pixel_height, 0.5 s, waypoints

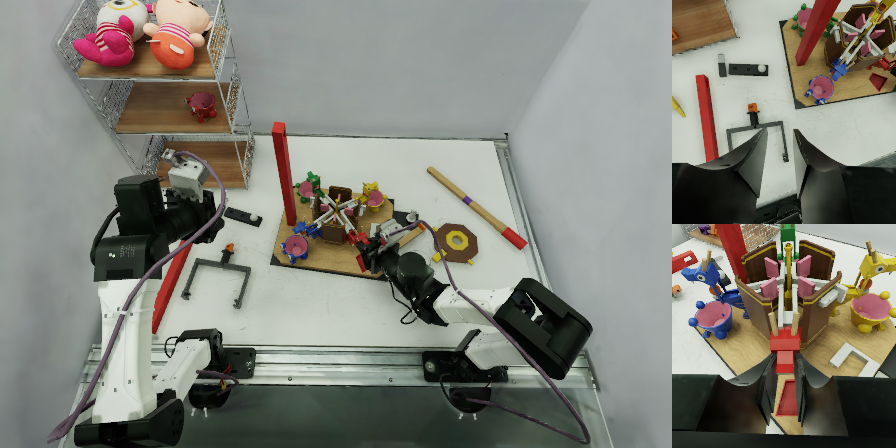R 92 835 437, -57 15 81, 82 3 57, 15. L -237 659 397, 32 57 76, 94 -10 -32, 28. Camera 953, 2 86 51, 100 -3 0

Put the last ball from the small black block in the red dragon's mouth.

R363242120501500501485 L212220284499505510499
